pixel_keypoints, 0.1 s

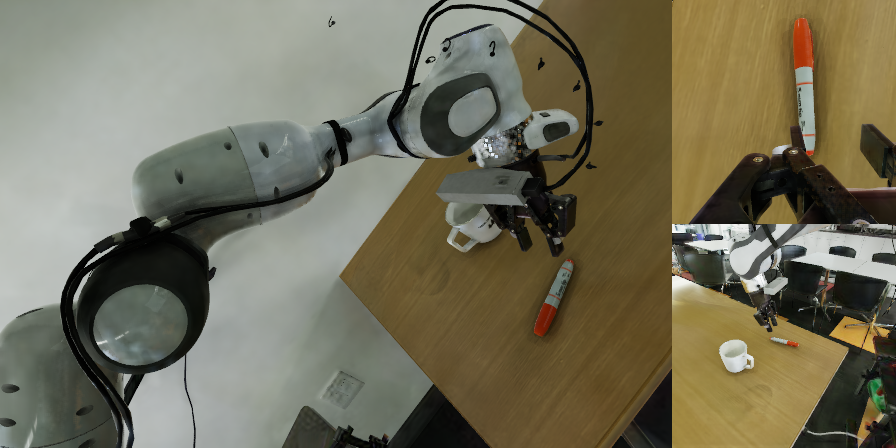R 327 35 605, 46 82 35, -48 -9 87, 48. Camera 605, -73 -53 -44

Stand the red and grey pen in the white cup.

R688435495733537488690528496
